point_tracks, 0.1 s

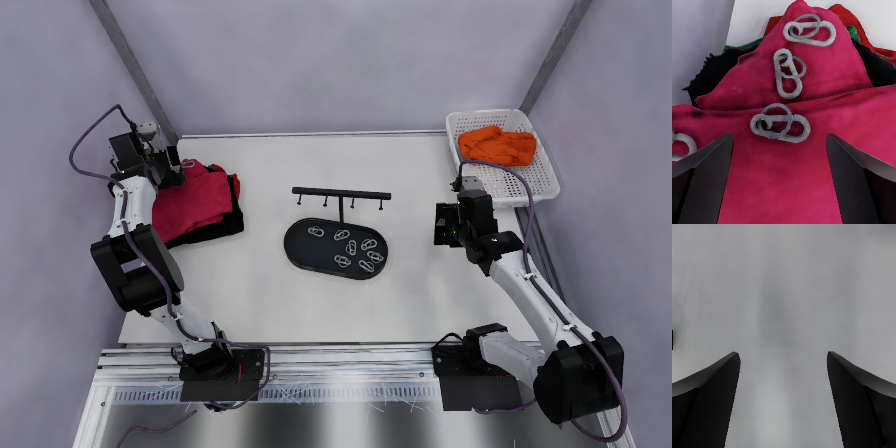R 288 18 930, 1 -27 96, 100 -3 -2, 60. L -451 -125 994, -15 -31 94, 98 -18 10, 65. Camera 955, -2 -52 -86
0: (466.1, 246.5, 0.814)
1: (434.6, 231.5, 0.931)
2: (466.4, 230.6, 0.929)
10: (154.1, 187.1, 0.881)
11: (184.1, 174.9, 0.998)
12: (151.7, 180.2, 0.990)

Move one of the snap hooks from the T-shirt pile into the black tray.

0: (466.0, 246.6, 0.815)
1: (434.4, 231.6, 0.931)
2: (466.5, 230.7, 0.929)
10: (156.4, 188.8, 0.904)
11: (186.8, 177.4, 1.021)
12: (154.9, 182.5, 1.014)
